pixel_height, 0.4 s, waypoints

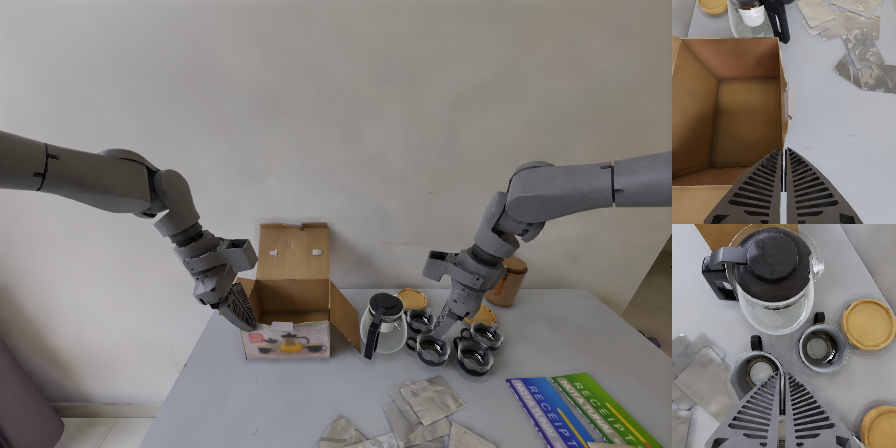R 245 529 469, -19 98 10, 44 0 90, 4. L -193 480 444, 34 94 -1, -1 0 -100, 3. Base. Camera 600, 0 45 89, 100 0 0

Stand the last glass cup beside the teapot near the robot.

R436335060501499500496 L251325119500501499497 B499500500
